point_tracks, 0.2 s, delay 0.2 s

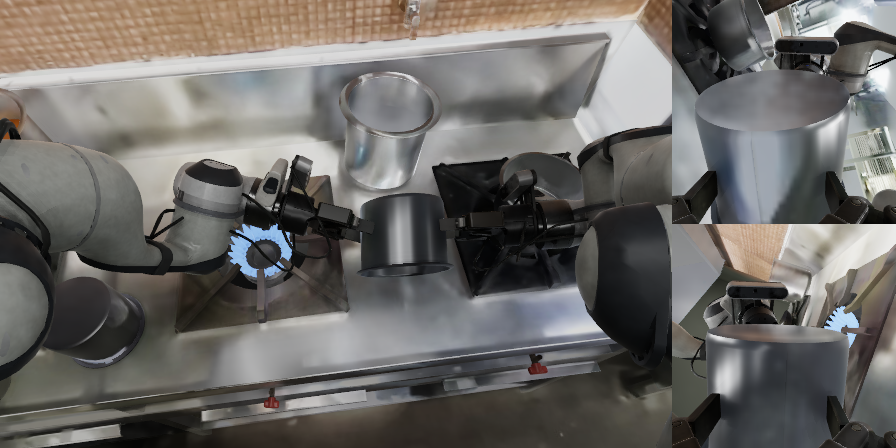R 188 11 771, -99 6 14, 15 19 97, 87. L 62 19 769, 96 27 5, 11 -22 -97, 88. Camera 855, 0 -52 -85
0: (503.7, 226.0, 0.754)
1: (439.3, 224.5, 0.719)
2: (434.3, 234.5, 0.823)
10: (307.1, 216.4, 0.763)
11: (375.0, 227.9, 0.717)
12: (363.9, 239.4, 0.821)

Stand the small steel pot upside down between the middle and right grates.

0: (480.8, 203.4, 0.759)
1: (420.7, 228.2, 0.723)
2: (415.2, 220.1, 0.828)
10: (325.0, 196.9, 0.770)
11: (387.2, 226.9, 0.727)
12: (379.4, 218.3, 0.833)
